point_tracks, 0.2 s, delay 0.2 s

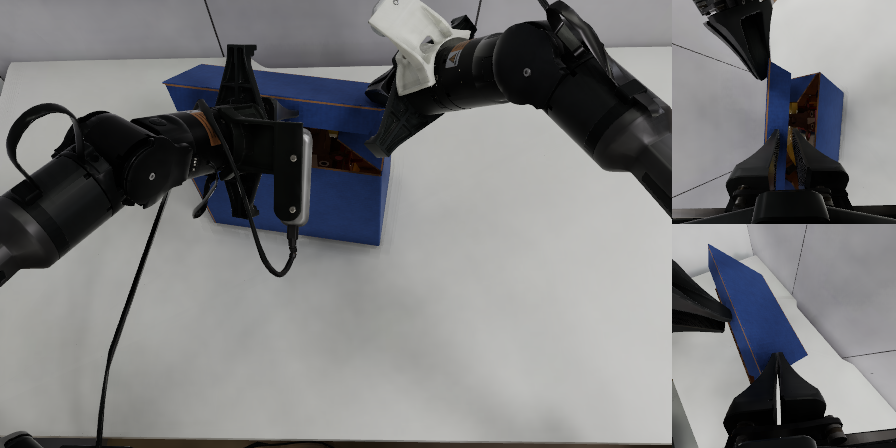R 45 -137 671, -51 -6 86, 56 -79 27, 0. L -53 -104 673, 49 -25 84, -2 96 29, 17. Camera 851, -5 -40 -92
0: (456.3, 77.2, 0.567)
1: (374.4, 99.7, 0.668)
2: (384.7, 85.7, 0.673)
10: (211.0, 140.8, 0.573)
11: (285.7, 142.4, 0.679)
12: (285.6, 107.2, 0.668)

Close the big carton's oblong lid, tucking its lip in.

0: (456.0, 81.1, 0.567)
1: (375.0, 104.6, 0.668)
2: (385.1, 90.4, 0.673)
10: (212.3, 145.1, 0.581)
11: (285.0, 148.6, 0.688)
12: (285.0, 114.2, 0.678)
